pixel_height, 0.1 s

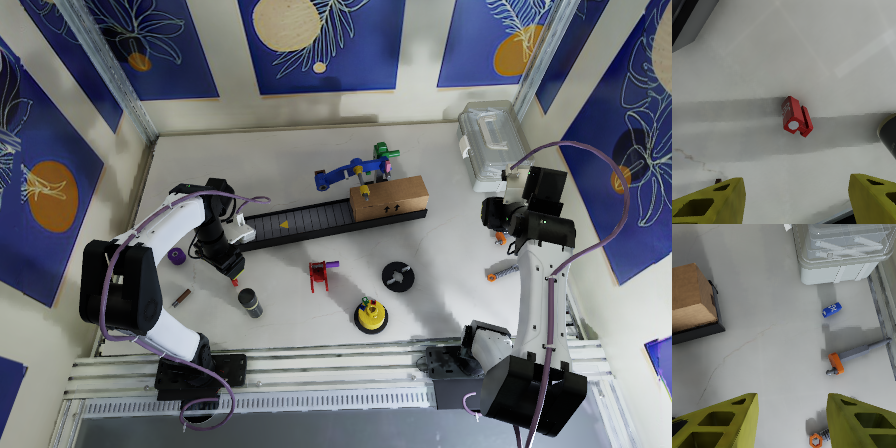R 331 713 475, 6 73 68, 100 0 -8, 33. L -298 856 414, -3 99 -13, 82 -5 -57, 51. Camera 941, -3 85 53, 100 3 0

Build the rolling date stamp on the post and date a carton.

R500210229500500500501 L225264091497472501500
